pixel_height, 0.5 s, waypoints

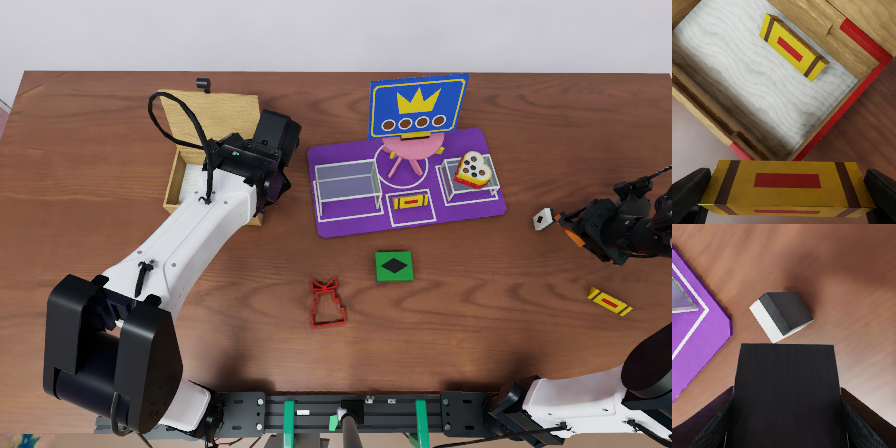R 447 692 252, -18 89 41, 73 40 -55, 44. L -153 657 311, -30 87 38, 80 1 60, 71. Camera 793, 1 94 35, 100 -1 0

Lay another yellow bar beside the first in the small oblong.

R548237096459545529456 L359199145501534500459
